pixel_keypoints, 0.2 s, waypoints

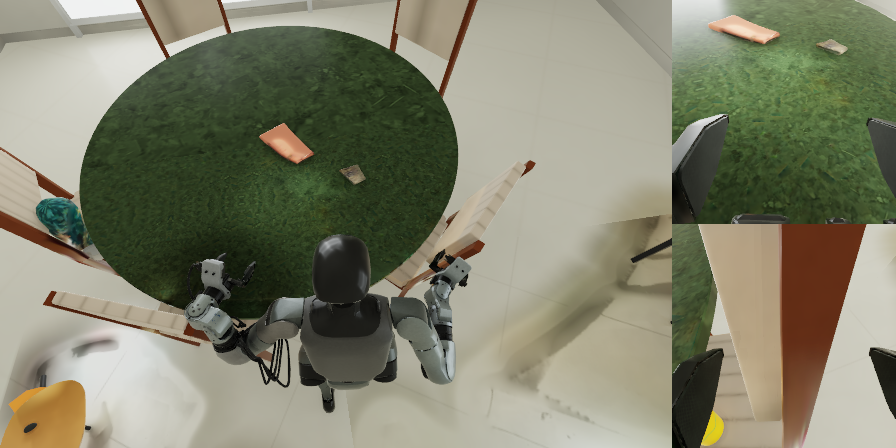R 377 118 1039, 53 -52 67, 76 65 -10, 82. L -261 99 874, 34 -66 67, 94 24 -23, 82. Camera 1029, -2 -48 -88

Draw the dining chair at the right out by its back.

R607588507606537506631569506
